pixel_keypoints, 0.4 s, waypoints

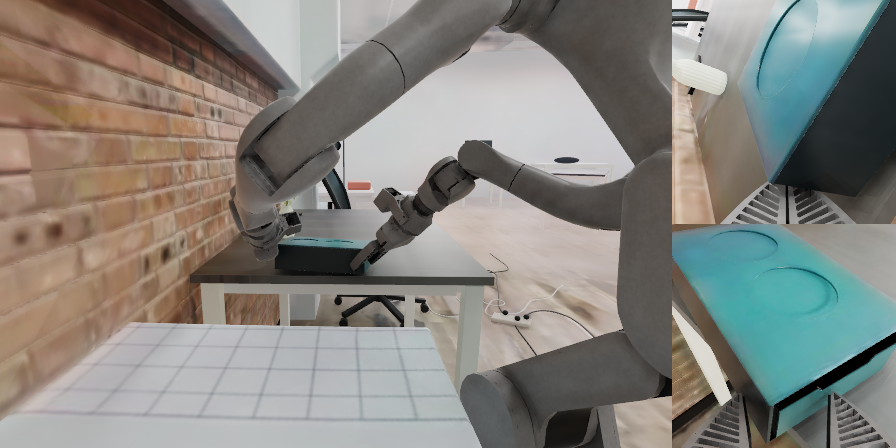R 74 100 1079, -50 59 63, 70 -15 70, 62. L -185 83 1131, -7 34 94, 40 87 -29, 0. Camera 336, 0 -98 -18

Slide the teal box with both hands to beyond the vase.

R554513516518555517536547512 L437521520443545518440536518
